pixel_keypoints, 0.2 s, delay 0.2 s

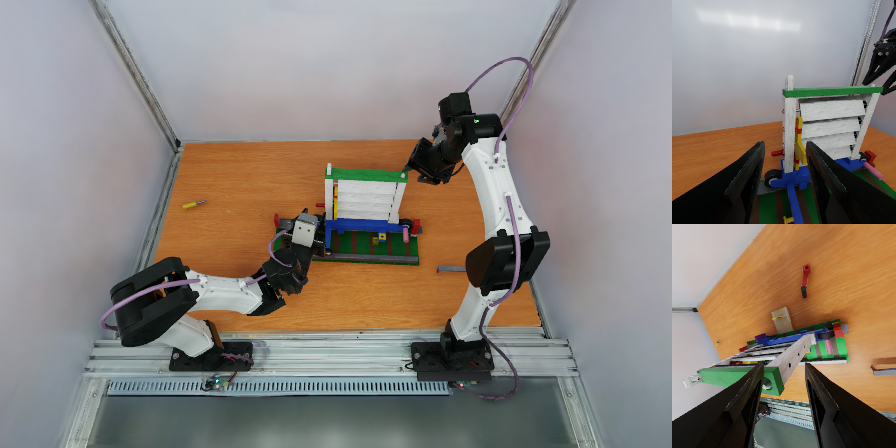R 195 -128 869, -36 19 91, 83 52 21, 42. L -54 -20 852, 27 -84 47, 96 24 -12, 43. Camera 944, 0 -52 -85

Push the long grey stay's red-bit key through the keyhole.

R630416508600431525613456503 L463553500491493499465483500
